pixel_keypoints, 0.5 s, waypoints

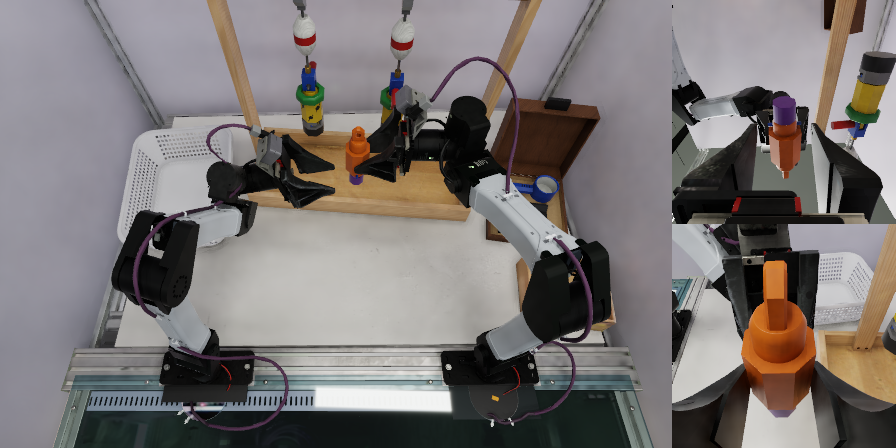R 45 -126 785, -100 -3 3, 4 -86 51, 44. L -17 -94 835, 97 -14 -18, -3 -87 49, 55. Camera 948, -2 -50 -87

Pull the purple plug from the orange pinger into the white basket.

R586402501522416506523384496 L436444501491409501492450504
